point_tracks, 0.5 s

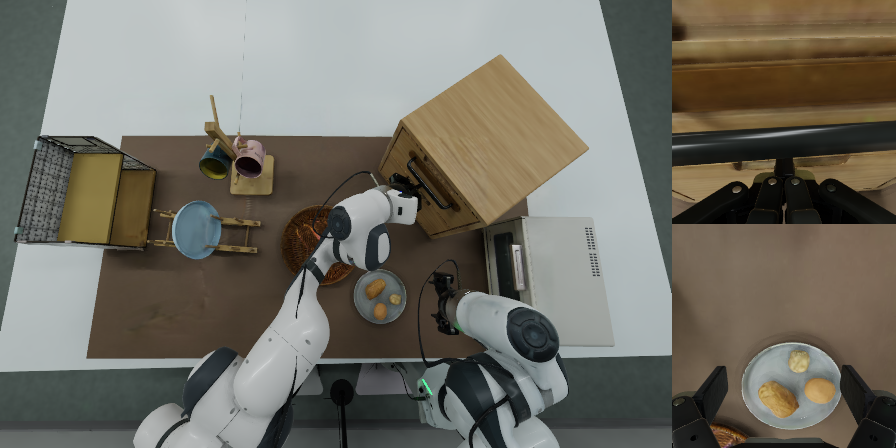R 277 213 665, -1 17 99, 1 99 -17, 87. L 244 -110 699, 70 -32 64, 52 84 -15, 0. Camera 868, 1 -16 -99
0: (454.2, 305.8, 0.547)
1: (431.5, 279.0, 0.674)
2: (434.3, 317.9, 0.656)
10: (395.8, 197.4, 0.622)
11: (418.9, 190.3, 0.698)
12: (415.0, 184.8, 0.700)

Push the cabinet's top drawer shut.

0: (453.7, 306.1, 0.547)
1: (430.9, 279.1, 0.674)
2: (433.9, 318.2, 0.656)
10: (366.3, 211.7, 0.597)
11: (393.5, 202.6, 0.673)
12: (389.7, 196.9, 0.676)
